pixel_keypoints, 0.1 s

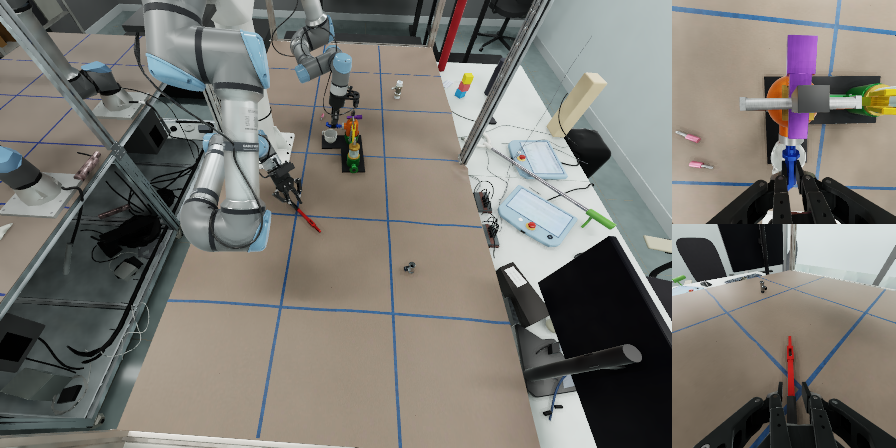R -167 -87 1217, 47 83 30, -75 55 -37, 33. L -13 -493 1422, -13 56 81, 1 82 -57, 16. Camera 1009, 1 -56 -83

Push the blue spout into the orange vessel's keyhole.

R446433500465466498457473502 L502320499498354503498350496
